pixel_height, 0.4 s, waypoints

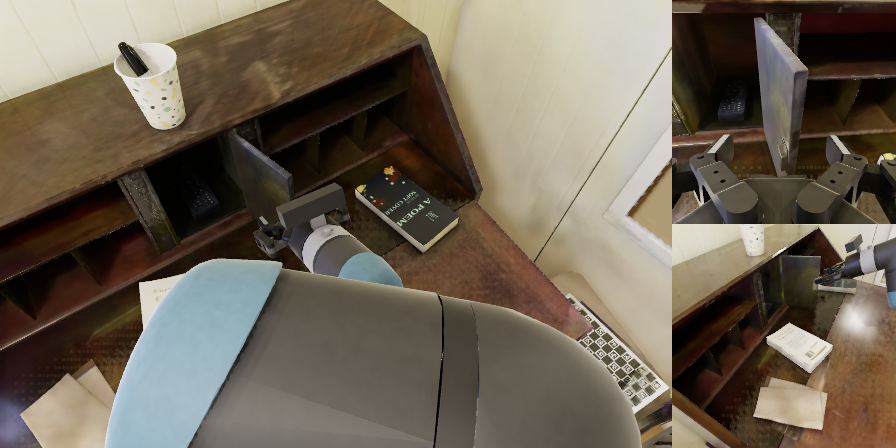R -80 623 474, -43 47 77, 88 0 48, 84. Camera 782, 0 81 58, 100 0 0

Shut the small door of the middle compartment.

R275205157500493500501
